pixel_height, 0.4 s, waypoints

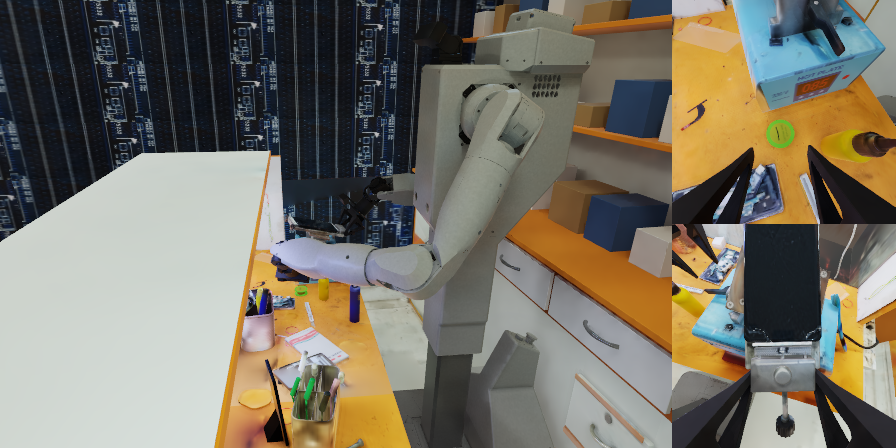R 27 594 1571, -67 72 -18, -38 -12 92, 62. L -125 674 1323, 13 71 70, 98 0 -19, 57. Camera 752, 0 34 94, 100 0 0

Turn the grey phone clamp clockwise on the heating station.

R348224178500500500523 L298278078500500500501
